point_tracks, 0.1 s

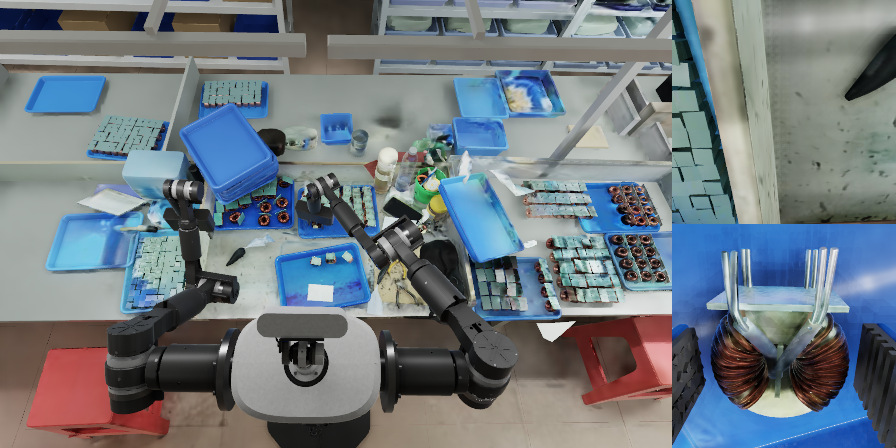R -79 -1 1534, 0 39 92, 96 25 -11, 53. L -489 37 1340, -1 49 87, 100 4 -1, 80. Camera 1378, 2 -47 -88
0: (315.0, 211.4, 1.423)
1: (308.1, 221.5, 1.538)
2: (325.1, 226.0, 1.530)
10: (188.3, 217.2, 1.236)
11: (213.3, 234.9, 1.340)
12: (185.4, 233.7, 1.341)

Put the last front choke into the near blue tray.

0: (314.7, 207.9, 1.401)
1: (307.7, 218.4, 1.516)
2: (325.0, 222.8, 1.508)
10: (188.3, 217.2, 1.236)
11: (213.2, 234.9, 1.340)
12: (185.3, 233.7, 1.341)
